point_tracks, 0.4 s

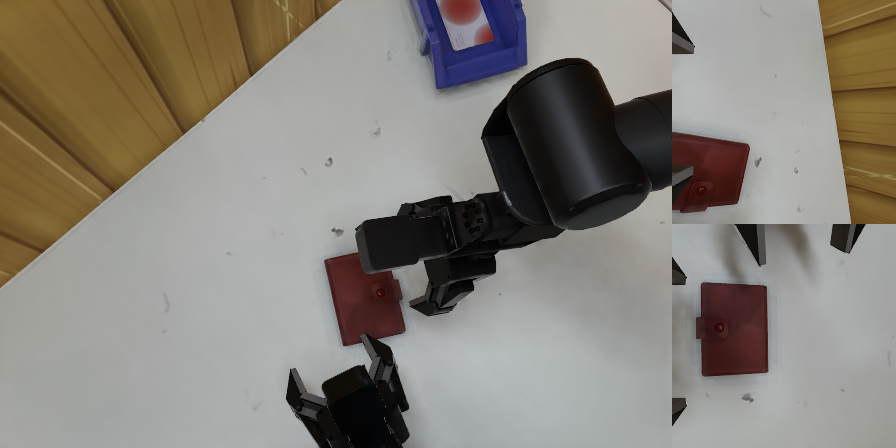R 84 45 887, -36 26 89, -21 -96 20, 79. L -5 150 883, -34 -54 77, 90 -43 9, 79. Camera 983, 0 -20 -98
0: (466.3, 237.8, 0.780)
1: (421.8, 308.1, 0.877)
2: (401.7, 222.1, 0.897)
10: (371.9, 441.2, 0.790)
11: (371.7, 339.8, 0.887)
12: (291.4, 379.7, 0.878)

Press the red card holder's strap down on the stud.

done
